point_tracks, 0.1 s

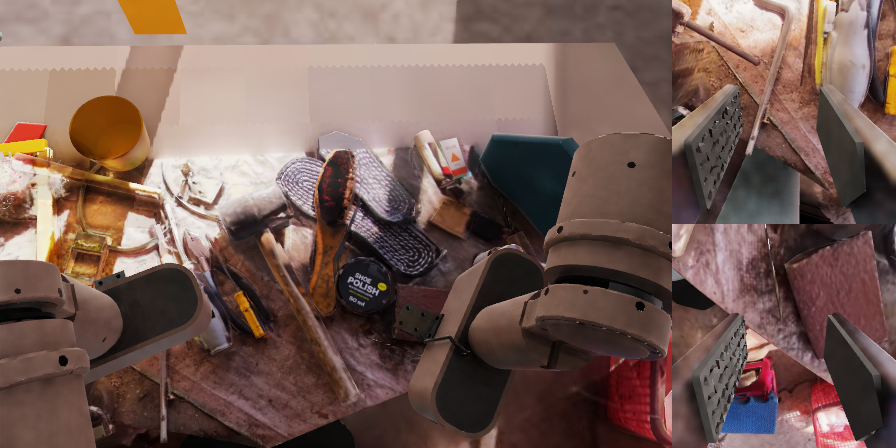R 110 139 545, -6 28 96, 46 -84 28, 40. L -198 126 511, -15 29 95, 90 -36 25, 39. Camera 651, 7 -27 -96
0: (466.0, 341.3, 0.430)
1: (421.3, 370.3, 0.536)
2: (442.3, 322.5, 0.553)
10: (119.5, 333.7, 0.398)
11: (177.9, 330.1, 0.519)
12: (123.2, 353.2, 0.504)

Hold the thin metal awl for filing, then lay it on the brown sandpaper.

0: (462.8, 341.8, 0.432)
1: (420.6, 366.5, 0.540)
2: (438.0, 324.8, 0.554)
10: (126.9, 337.0, 0.401)
11: (180.2, 335.0, 0.521)
12: (132.0, 355.0, 0.508)
